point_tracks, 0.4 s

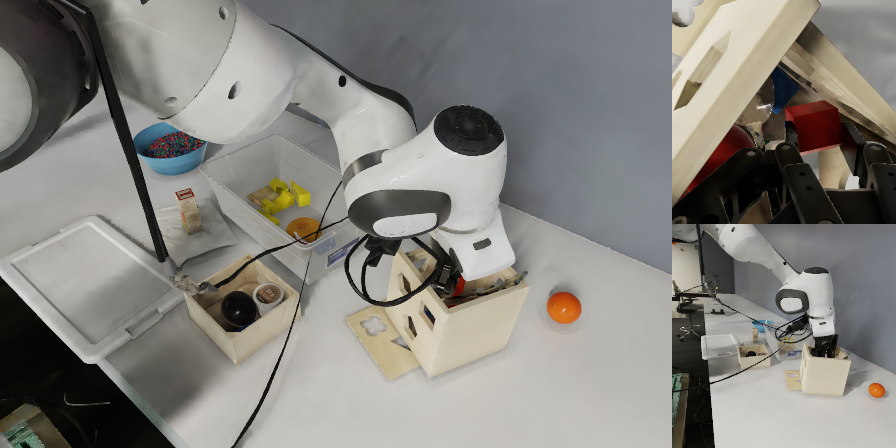R 184 81 788, 17 51 84, 43 -81 41, 36. Camera 661, -1 -76 -64
0: (456.4, 238.4, 0.687)
1: (447.5, 291.2, 0.777)
2: (459.5, 260.7, 0.800)

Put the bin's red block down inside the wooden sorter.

0: (459.2, 243.5, 0.690)
1: (454.8, 284.8, 0.788)
2: (458.8, 273.7, 0.796)
